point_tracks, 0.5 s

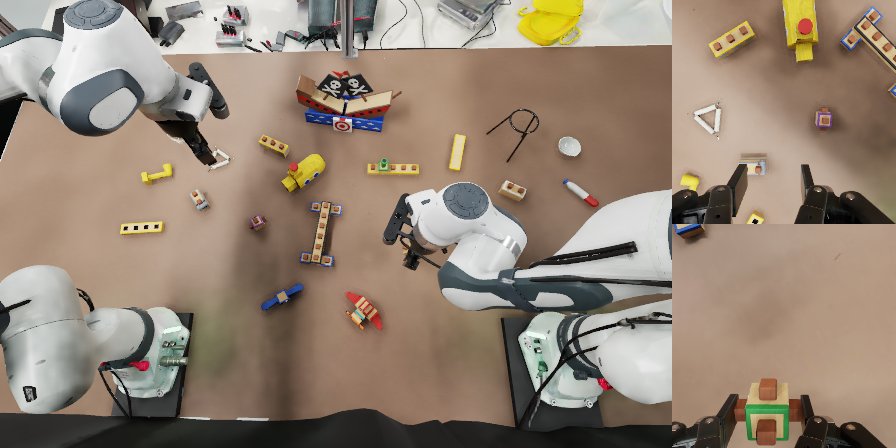R 202 71 862, -3 31 95, 46 -84 29, 54. L -300 -166 756, 4 31 95, 54 79 -28, 49. Camera 946, -4 -32 -95
0: (425.6, 238.8, 0.748)
1: (406.9, 263.2, 0.851)
2: (418.1, 239.0, 0.872)
10: (180.3, 120.4, 0.642)
11: (212.5, 163.2, 0.746)
12: (199.8, 141.5, 0.766)

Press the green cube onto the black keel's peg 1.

0: (381.9, 242.4, 0.740)
1: (379.5, 255.2, 0.854)
2: (374.6, 243.1, 0.861)
10: (180.3, 120.4, 0.642)
11: (212.5, 163.1, 0.746)
12: (199.8, 141.5, 0.766)
